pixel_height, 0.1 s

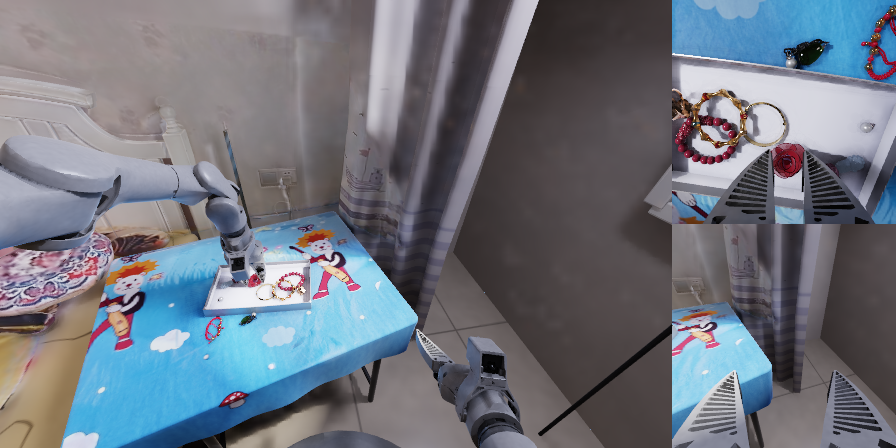R 253 565 342, 12 47 88, 99 0 -13, 119. L -255 643 589, -1 98 21, -98 3 -21, 39. Base. Camera 670, 0 59 81, 100 0 0

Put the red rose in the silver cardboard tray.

R448339105 L254280029499501501515 B500500500
